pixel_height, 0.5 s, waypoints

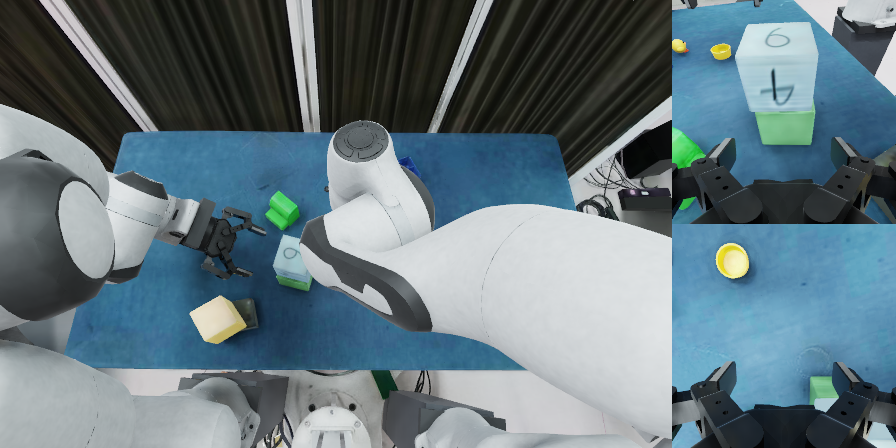R 37 724 263, 2 100 0, -27 0 -96, 85. L -173 786 236, 80 57 -19, -25 3 -97, 85. Camera 870, 0 93 36, 100 0 0

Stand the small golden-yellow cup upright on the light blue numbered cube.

R392226118500498503491 L226240136497501502499
